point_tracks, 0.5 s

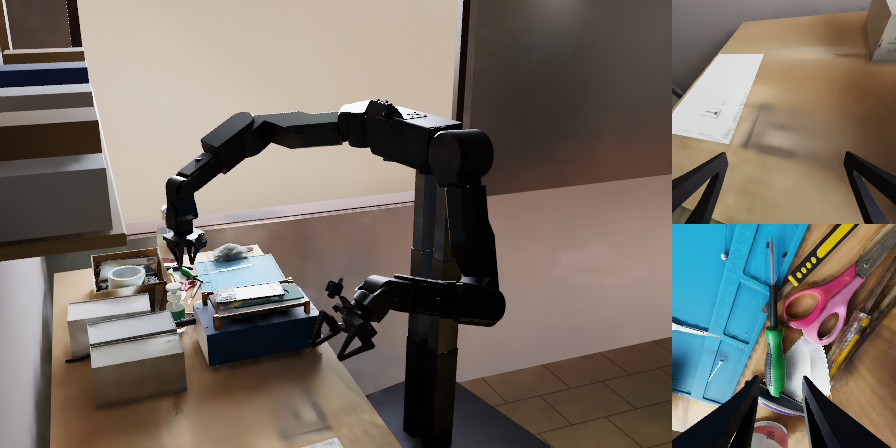R -436 112 2039, 0 94 33, -73 23 -64, 35. L -16 258 1451, -65 67 -35, -56 -12 82, 99. Base. Camera 853, 0 -94 -34
0: (182.7, 223.7, 1.999)
1: (194.0, 260.2, 2.057)
2: (177.6, 265.2, 2.022)
10: (365.6, 307.2, 1.493)
11: (313.1, 341.2, 1.500)
12: (344.9, 356.5, 1.403)
base: (0.000, 0.000, 0.000)

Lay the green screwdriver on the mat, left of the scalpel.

0: (183.0, 228.0, 2.009)
1: (194.2, 264.1, 2.067)
2: (177.7, 269.2, 2.031)
10: (365.5, 307.2, 1.493)
11: (313.1, 341.2, 1.500)
12: (344.8, 356.5, 1.403)
